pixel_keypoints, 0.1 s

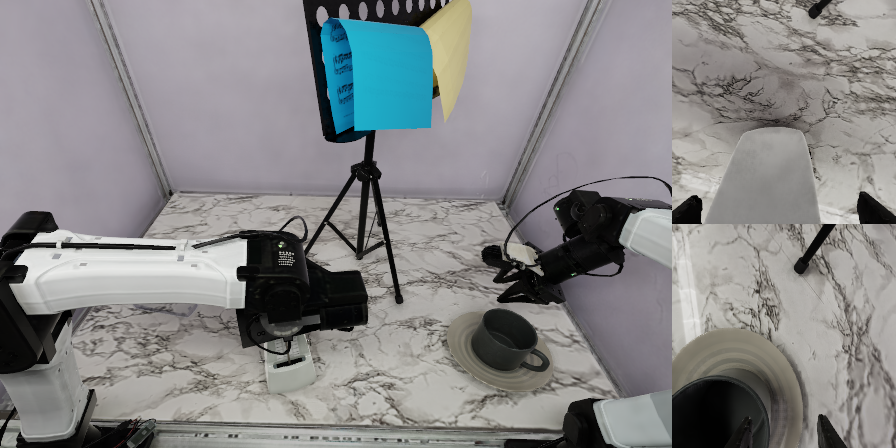R 325 127 625, -53 52 67, 17 -71 68, 40. L -88 157 551, -15 29 94, 96 -18 21, 93. Camera 633, 2 -77 -64

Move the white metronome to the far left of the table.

R706561496642609508638561496 L449642517479632516412654508
